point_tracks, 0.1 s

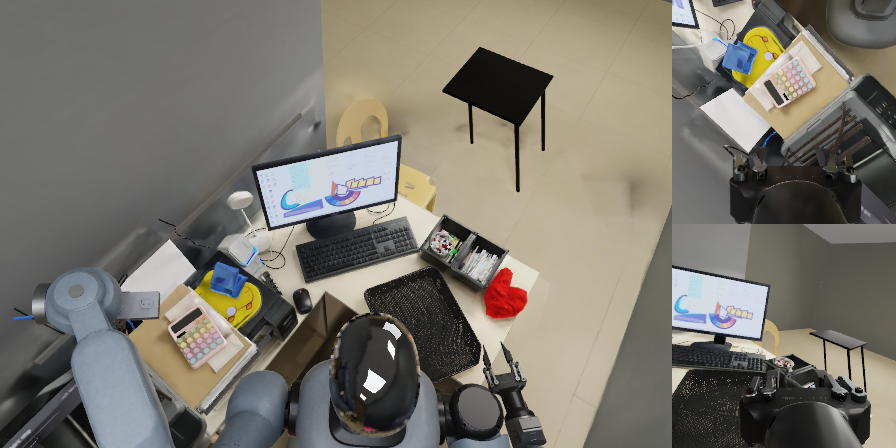R 420 329 1108, -8 -72 69, 97 -22 -11, 44. L -435 210 863, -26 34 91, 10 94 -32, 69. Camera 1400, -1 -53 -85
0: (509.7, 391.4, 1.025)
1: (480.9, 348.9, 1.112)
2: (505.0, 344.5, 1.105)
10: (114.5, 317.2, 0.754)
11: (126.3, 346.9, 0.849)
12: (129.0, 303.4, 0.877)

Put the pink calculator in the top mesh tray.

0: (509.8, 391.5, 1.025)
1: (480.9, 349.0, 1.112)
2: (505.1, 344.5, 1.105)
10: (116.2, 316.3, 0.758)
11: (127.5, 346.8, 0.851)
12: (130.9, 303.1, 0.881)
